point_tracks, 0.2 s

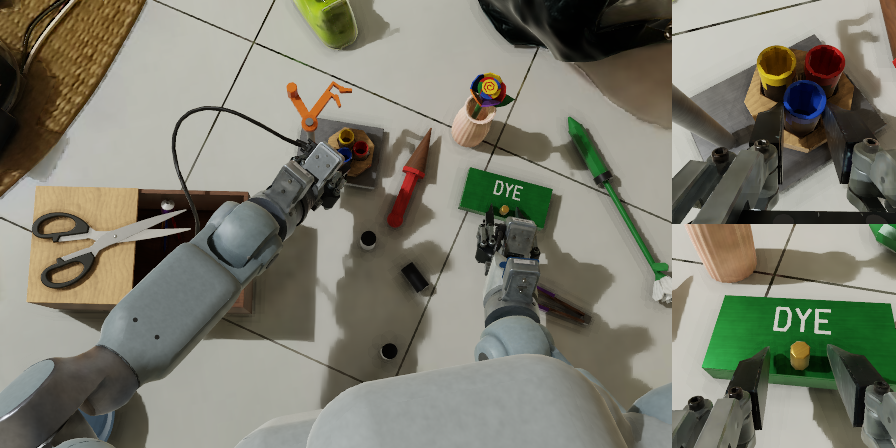R 264 -20 1421, 10 -64 76, 99 13 -2, 40. L 11 -104 1424, 45 -42 79, 77 63 -10, 24. Camera 1435, 0 -17 -99
0: (507.7, 262.6, 1.330)
1: (485.3, 208.5, 1.421)
2: (523.1, 213.5, 1.420)
10: (306.6, 187.5, 1.329)
11: (353.4, 166.5, 1.422)
12: (332.1, 149.2, 1.426)

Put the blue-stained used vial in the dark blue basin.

0: (507.5, 262.8, 1.330)
1: (485.2, 208.6, 1.421)
2: (523.0, 213.5, 1.420)
10: (305.9, 184.5, 1.304)
11: (347.8, 158.7, 1.398)
12: (337.8, 150.6, 1.400)
